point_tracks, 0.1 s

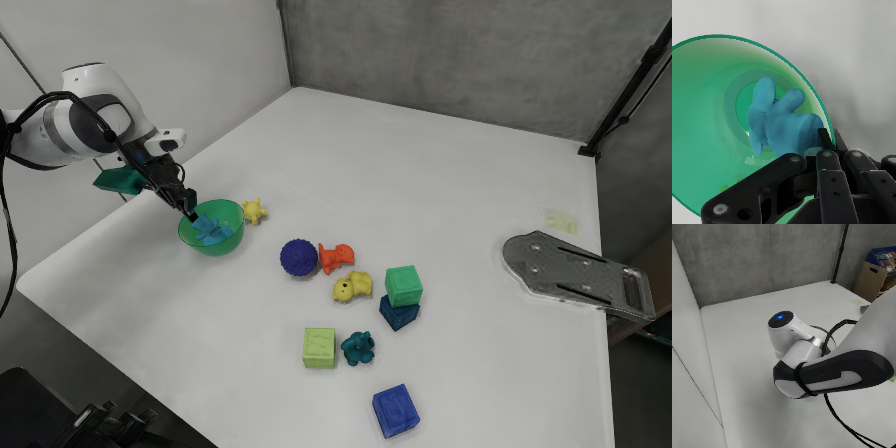R -353 -17 734, 23 74 63, -86 -16 49, 4. Camera 584, -4 -68 -73
0: (162.8, 175.7, 0.658)
1: (195.0, 217.6, 0.728)
2: (189.0, 216.2, 0.740)

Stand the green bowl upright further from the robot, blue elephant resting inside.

0: (163.5, 175.5, 0.659)
1: (195.4, 217.1, 0.729)
2: (190.3, 216.0, 0.740)
